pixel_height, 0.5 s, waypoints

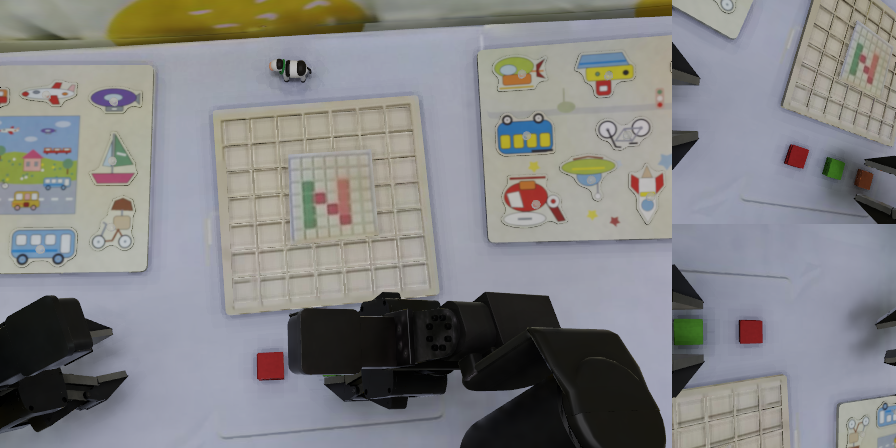R 6 768 54, -50 86 -2, -4 0 100, 34. L -218 766 52, 47 86 19, 38 0 -92, 35. Camera 837, 0 97 23, 100 0 0

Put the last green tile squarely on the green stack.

R429358081499509500501 L100359071500500500499
